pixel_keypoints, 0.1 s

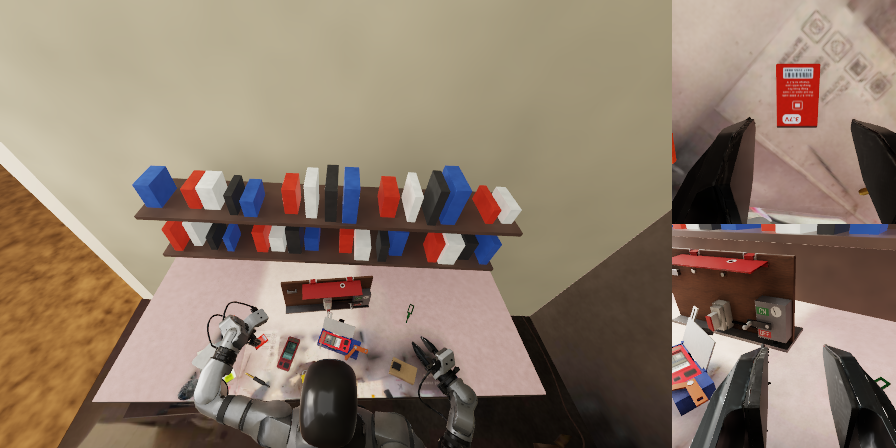R 265 379 812, -50 -58 64, 87 -33 37, 29. L -295 412 924, 17 56 81, 67 54 -51, 53. Camera 1021, 3 -70 -72

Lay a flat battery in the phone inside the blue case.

R611731500575683498589669502 L405659504425679506416659500
